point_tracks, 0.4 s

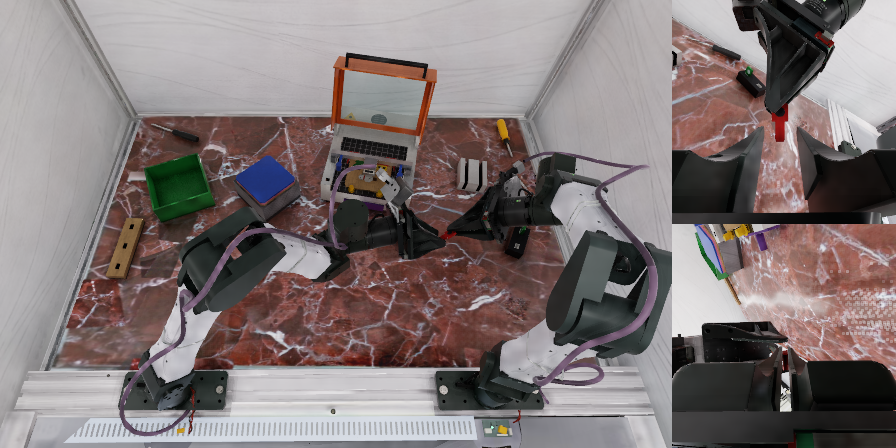R 245 6 826, -72 3 70, 52 69 51, 5. L 202 23 817, 98 -20 8, 17 50 -85, 32. Camera 857, 1 -51 -86
0: (515.8, 224.9, 0.743)
1: (453.3, 222.6, 0.820)
2: (457.9, 231.1, 0.833)
10: (378.1, 247.5, 0.808)
11: (440.5, 242.3, 0.794)
12: (430.7, 228.8, 0.839)

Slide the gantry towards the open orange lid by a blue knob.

0: (526.9, 226.3, 0.729)
1: (463.6, 226.2, 0.810)
2: (467.6, 232.8, 0.820)
10: (369.0, 248.5, 0.806)
11: (431.4, 242.9, 0.793)
12: (421.4, 228.6, 0.839)
